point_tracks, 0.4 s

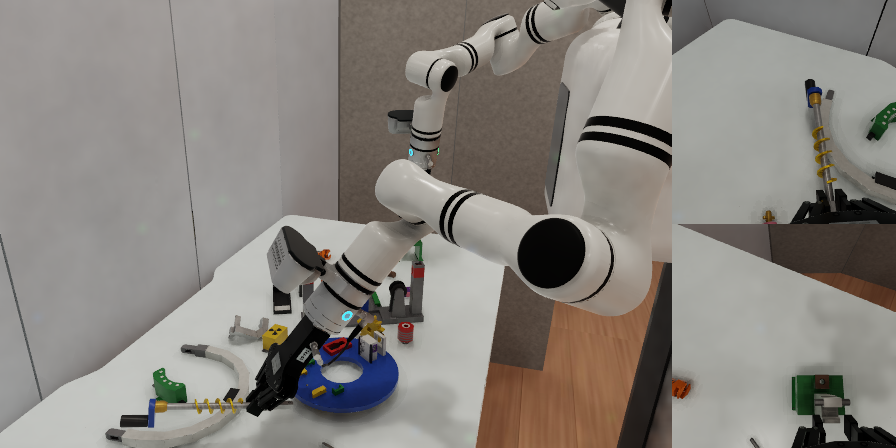R 167 -10 1144, -3 80 59, 100 -2 7, 25. L -101 225 659, -60 78 17, -20 -36 91, 13. Camera 515, 0 -93 -37
0: (419.1, 172.2, 1.073)
1: (402.4, 219.7, 1.142)
2: (422.5, 219.4, 1.145)
10: (312.3, 331.6, 0.638)
11: (254.9, 394.2, 0.674)
12: (256.6, 411.5, 0.644)

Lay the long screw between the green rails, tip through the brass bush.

0: (419.2, 172.3, 1.072)
1: (402.6, 219.7, 1.142)
2: (422.3, 219.4, 1.145)
10: (313.0, 316.4, 0.653)
11: (255.8, 376.9, 0.689)
12: (256.0, 387.1, 0.670)
